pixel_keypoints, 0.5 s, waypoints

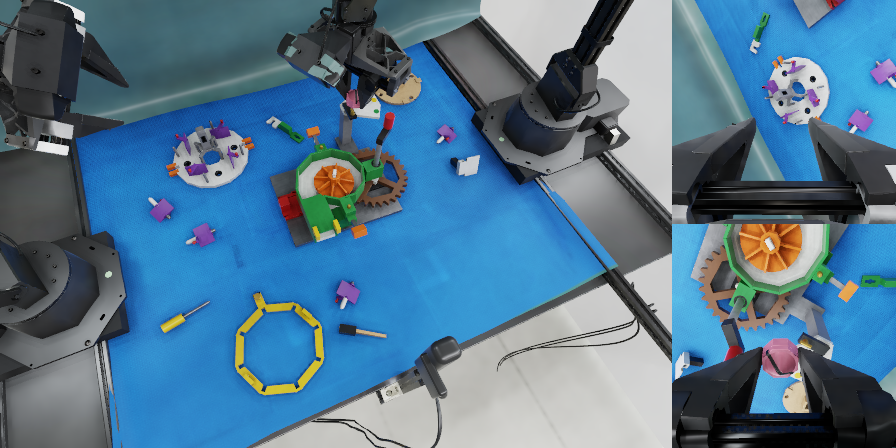R 29 -203 601, -3 45 89, -79 -56 26, 26. L -269 -149 462, 40 1 92, -17 98 6, 40. Camera 646, 2 -46 -89

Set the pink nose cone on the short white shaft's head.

R503282519503376520496366511 L163259500279357500285278499
